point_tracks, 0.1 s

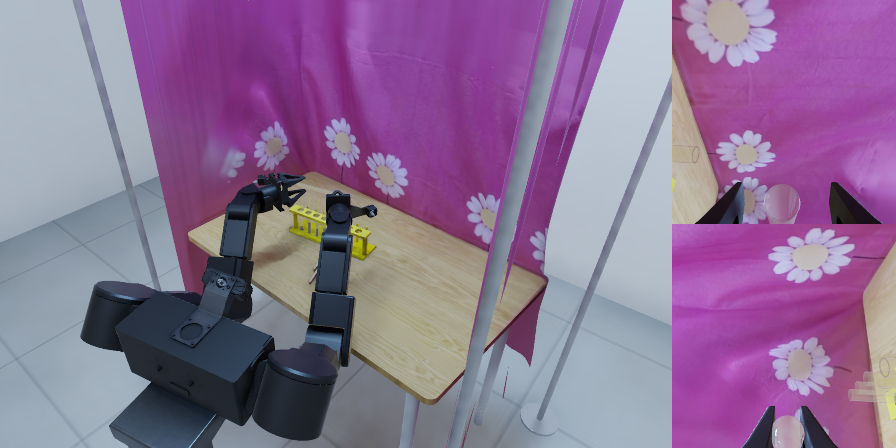R 4 -84 1399, -4 -57 82, 0 82 57, 12. L -103 -118 1443, 85 -31 43, -1 -82 -57, 43. Base. Camera 958, 0 -83 -56
0: (339.1, 218.3, 1.301)
1: (337.4, 190.3, 1.390)
2: (337.4, 199.8, 1.408)
10: (265.0, 195.9, 1.392)
11: (301.1, 175.5, 1.425)
12: (302.1, 193.7, 1.461)
base: (0.000, 0.000, 0.000)

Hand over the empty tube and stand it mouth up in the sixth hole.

0: (339.1, 218.3, 1.301)
1: (337.3, 191.3, 1.392)
2: (337.3, 198.8, 1.407)
10: (265.0, 195.9, 1.392)
11: (301.4, 181.2, 1.436)
12: (301.8, 188.2, 1.450)
